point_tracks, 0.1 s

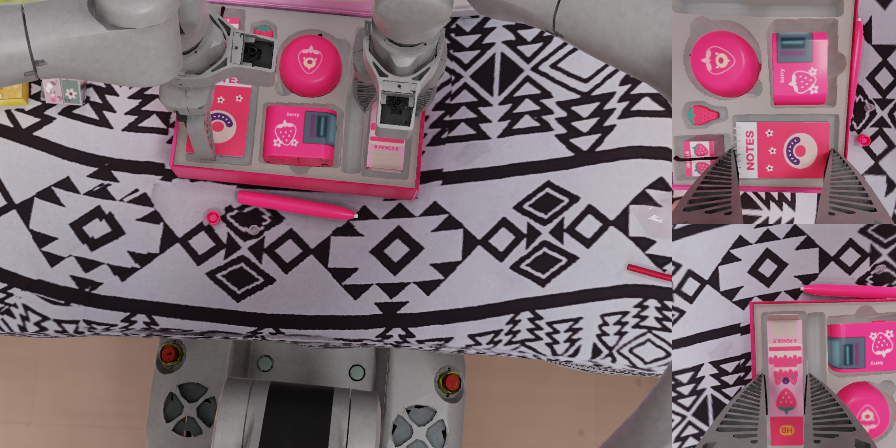R 69 -152 1060, 0 19 98, -99 -10 2, 52. L -158 -149 1070, 0 18 98, -8 98 -18, 119. Base. Camera 1084, 0 -19 -98
0: (397.6, 68.6, 0.942)
1: (419.0, 106.7, 1.059)
2: (362.2, 101.1, 1.060)
10: (198.2, 73.8, 0.952)
11: (207.0, 159.8, 1.057)
12: (218.8, 56.6, 1.083)
base: (0.000, 0.000, 0.000)

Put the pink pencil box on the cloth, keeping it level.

0: (397.6, 66.5, 0.940)
1: (419.3, 104.4, 1.057)
2: (362.1, 98.9, 1.059)
10: (198.3, 73.9, 0.952)
11: (207.0, 159.9, 1.057)
12: (218.9, 56.5, 1.083)
